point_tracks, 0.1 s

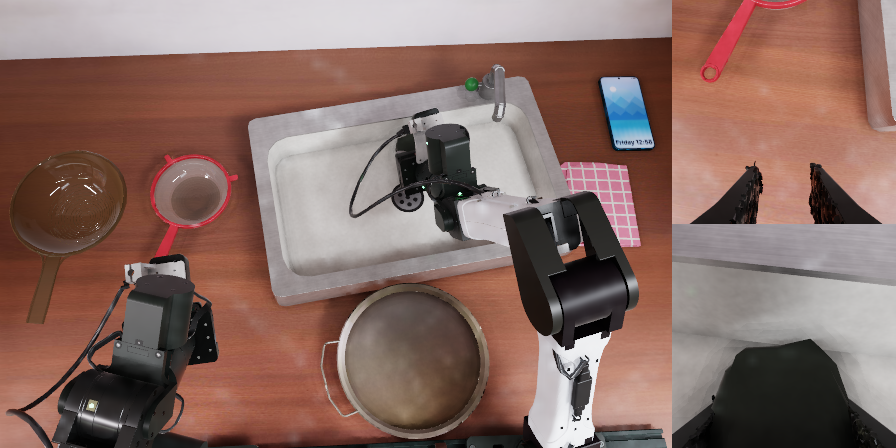R 140 -127 1006, -20 -46 87, 96 -28 7, 47. L -200 119 743, -7 -21 98, 99 -12 5, 21. Camera 909, -1 -38 -93
0: (438.8, 178.9, 0.902)
1: (396.7, 157.7, 1.004)
2: (432.5, 147.5, 1.009)
10: (163.6, 353.8, 0.626)
11: (200.0, 312.4, 0.744)
12: (168.5, 316.5, 0.742)

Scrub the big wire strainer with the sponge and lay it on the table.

0: (455.3, 183.2, 0.908)
1: (427.1, 155.3, 1.010)
2: (441.1, 152.4, 1.011)
10: (163.5, 354.1, 0.626)
11: (200.0, 312.5, 0.744)
12: (168.3, 316.7, 0.743)
